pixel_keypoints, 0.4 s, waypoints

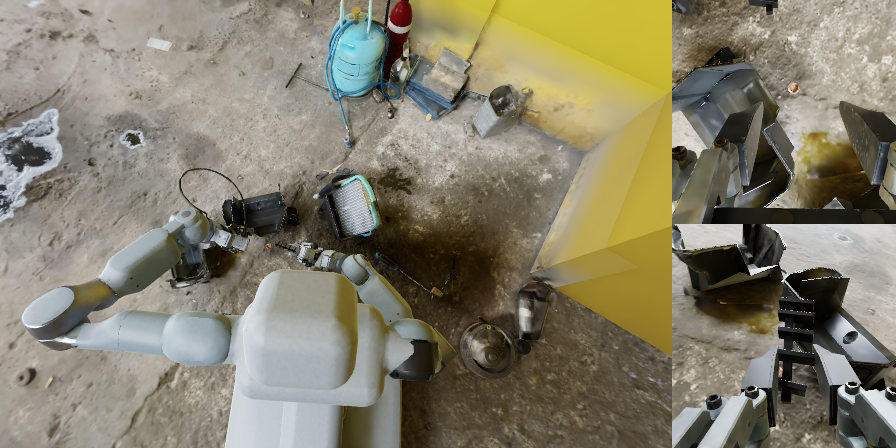R -177 92 1306, -83 -21 52, 27 -96 5, 24. L -322 65 1233, 29 19 94, -36 93 -8, 50. Camera 1502, 1 -32 -95

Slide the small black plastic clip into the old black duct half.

R479548500454540501455532500 L421525532435545529441514528
